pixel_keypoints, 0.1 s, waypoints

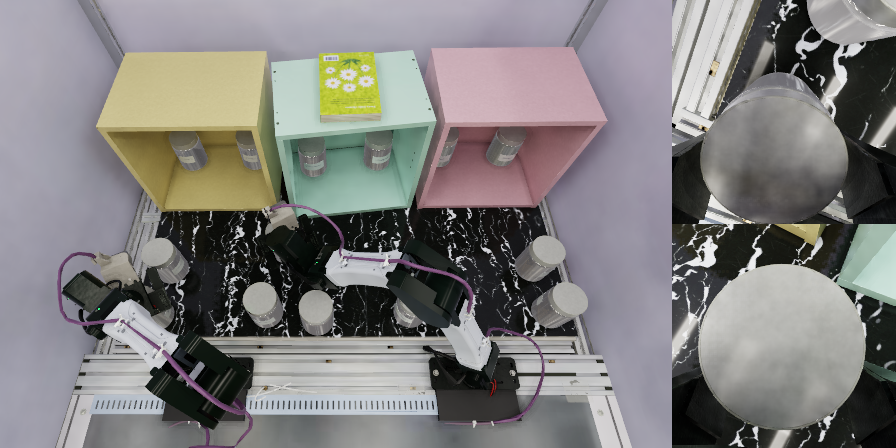R -133 49 1022, -41 -38 83, 87 -44 23, 81. L -450 202 927, -23 -4 97, 91 -37 20, 86. Camera 974, -1 -49 -87

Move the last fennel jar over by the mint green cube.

R465559500437537504462519497 L299648500335611501287641497
